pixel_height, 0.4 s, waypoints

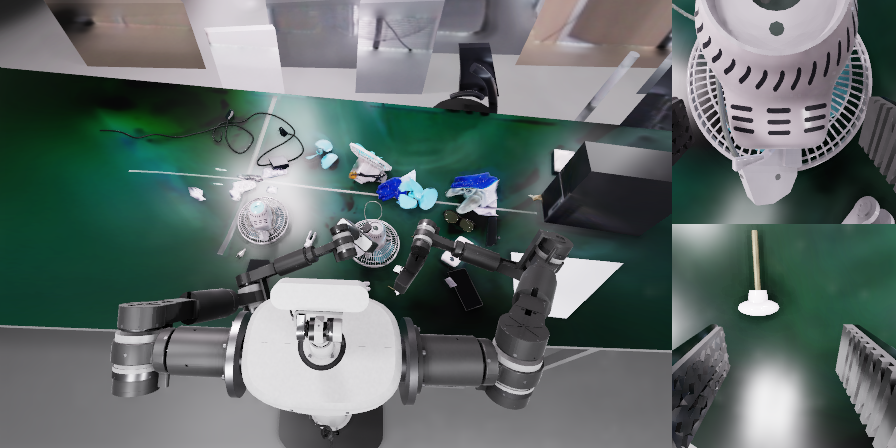R 252 1267 510, -1 100 0, 60 0 80, 51. L 106 1196 659, 35 86 37, 72 1 -70, 80. Camera 1336, 0 86 52, 100 0 0

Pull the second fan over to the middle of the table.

R405283068500500500501 L366236162501500499501
